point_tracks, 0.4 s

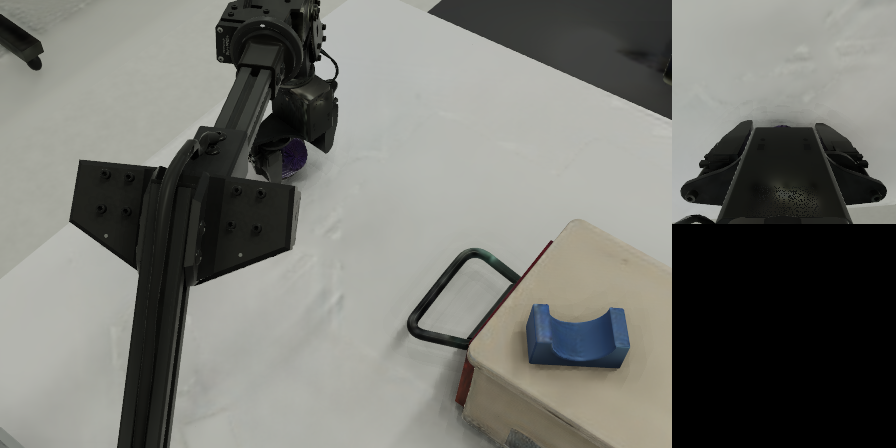R -37 -64 780, 0 62 79, -70 56 -44, 50. Camera 619, 0 -61 -79
0: (288.3, 48.9, 0.686)
1: (322.1, 132.6, 0.796)
2: (265.5, 173.8, 0.765)

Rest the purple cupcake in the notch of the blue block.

0: (291.0, 58.9, 0.693)
1: (324.5, 140.7, 0.802)
2: (267.5, 181.9, 0.771)
